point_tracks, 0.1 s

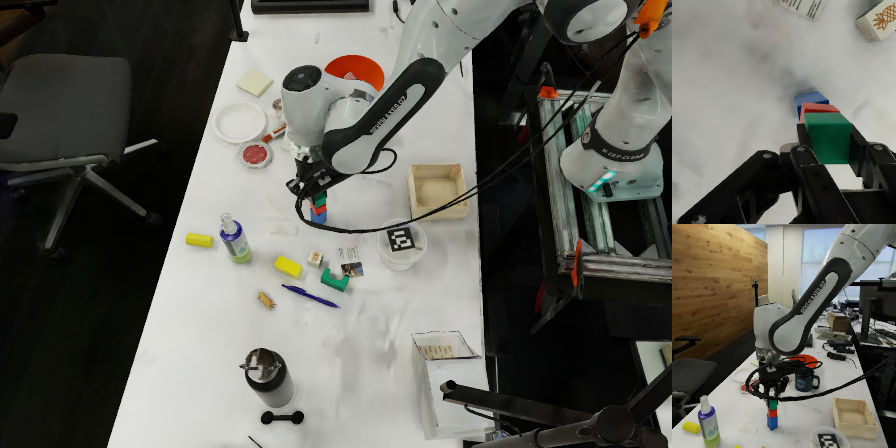R -43 -65 1103, 5 54 84, -83 50 -27, 29. Camera 1056, 1 -47 -88
0: (313.0, 162.5, 1.003)
1: (326.5, 191.0, 1.110)
2: (308.8, 201.2, 1.097)

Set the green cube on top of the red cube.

0: (313.7, 161.6, 0.998)
1: (321.9, 193.2, 1.102)
2: (314.7, 197.2, 1.097)
